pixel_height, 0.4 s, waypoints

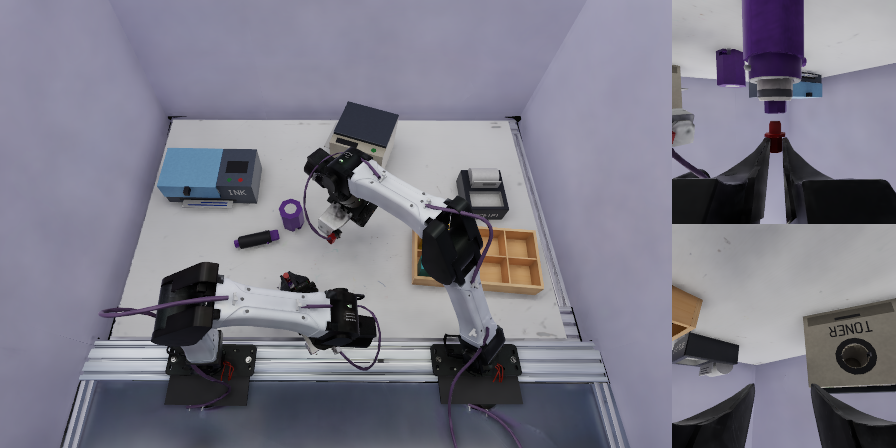R 83 820 534, 30 87 38, -76 -2 65, 58. L -107 805 290, -38 69 61, -85 0 -52, 12. Camera 957, -1 88 47, 100 1 0

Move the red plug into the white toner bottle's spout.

R372189137500500500499 L288280153499496499488
